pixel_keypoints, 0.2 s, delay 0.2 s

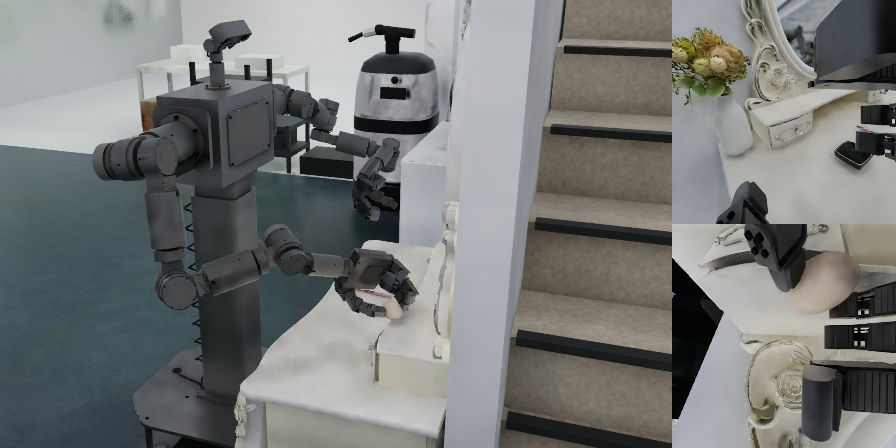R 138 198 1689, 49 78 -40, -86 35 -37, 32, tips -59 -70 134, -67 -111 133, -41 -123 129, -6 -90 64. L 163 -62 2300, 77 63 -11, -30 20 -93, 113, tips -60 53 145, -86 178 129, -65 206 125, -11 105 32. Camera 892, 0 -94 -34

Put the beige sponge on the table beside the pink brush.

R531549498567602499547617498t499500500i500500500m500501500r500500500 L522437500545477498555466502t500500500
